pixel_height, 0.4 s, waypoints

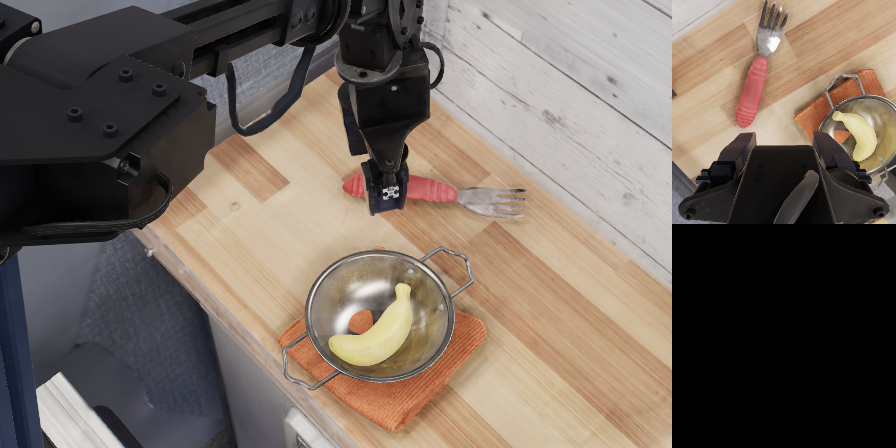R 25 523 389, 7 99 -8, 21 -9 -97, 46. Camera 605, 0 84 55, 100 0 0

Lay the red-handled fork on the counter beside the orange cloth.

R409142067509529505499
